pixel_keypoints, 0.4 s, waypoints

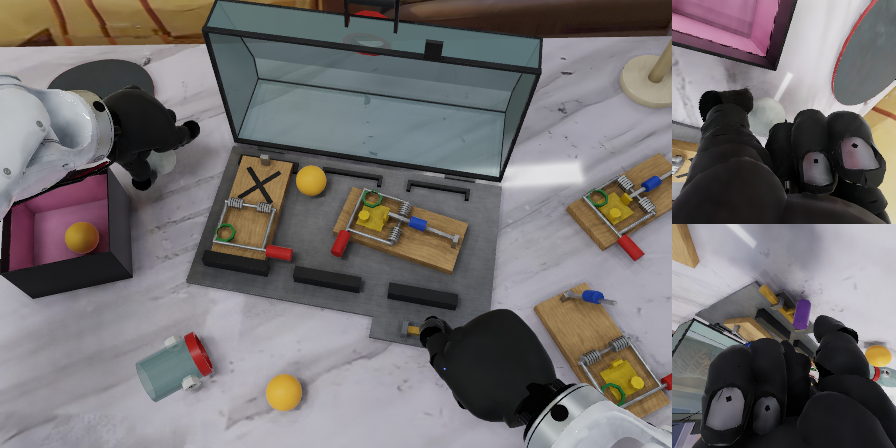R 128 141 636, -14 30 94, 17 95 -28, 36, tips -60 -108 191, -49 -154 203, -50 -116 104, -25 -109 113, -14 -107 107. L -234 -88 802, 3 48 88, 37 -82 43, 36, tips -25 113 211, -11 149 211, -23 116 122, -2 109 119, 11 106 111. Camera 698, -4 -48 -88

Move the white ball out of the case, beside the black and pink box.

R667681500616658501629744499i500500500 L297320515334388511318429516t500500500i500500500
